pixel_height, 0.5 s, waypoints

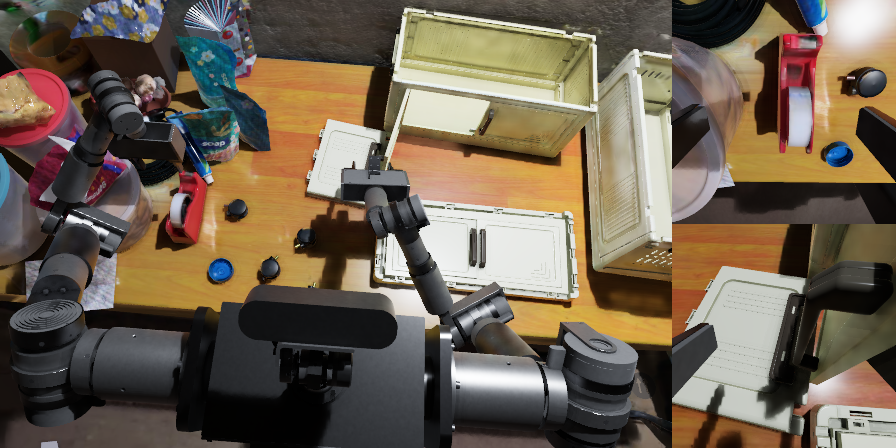R 106 1091 567, 3 65 76, 100 0 -3, 80. L -387 1028 530, 1 100 -1, 100 -1 -8, 80. Camera 1236, 2 93 35, 100 -2 0

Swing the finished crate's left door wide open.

R359161148497504500501 L161166208
